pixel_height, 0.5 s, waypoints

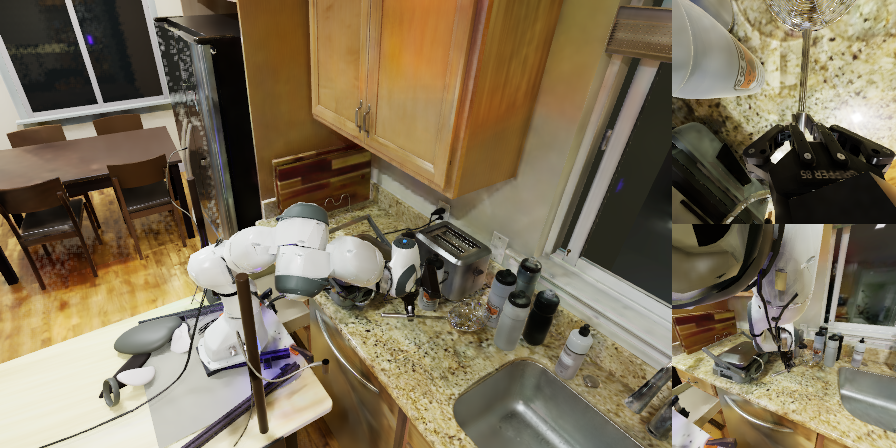R 261 1033 1000, 16 98 8, -6 9 -99, 18. Camera 1085, 0 54 84, 100 0 0

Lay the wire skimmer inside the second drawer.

R402291174491547502482
